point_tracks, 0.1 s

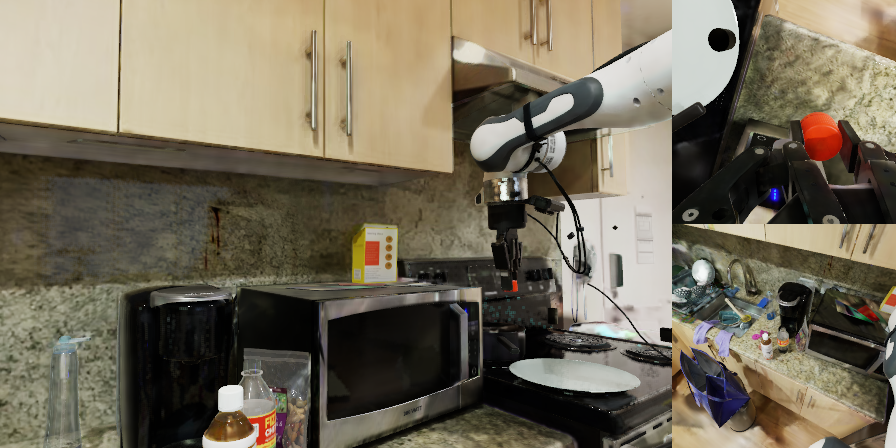R 362 125 906, 3 100 -5, -62 -2 -78, 30. Camera 390, -1 -100 5
0: (506.8, 226.6, 0.913)
1: (513.2, 283.0, 0.926)
2: (505.8, 285.1, 0.887)

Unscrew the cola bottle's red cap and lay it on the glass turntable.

0: (531.1, 230.9, 0.966)
1: (533.3, 284.7, 0.969)
2: (529.9, 285.4, 0.954)
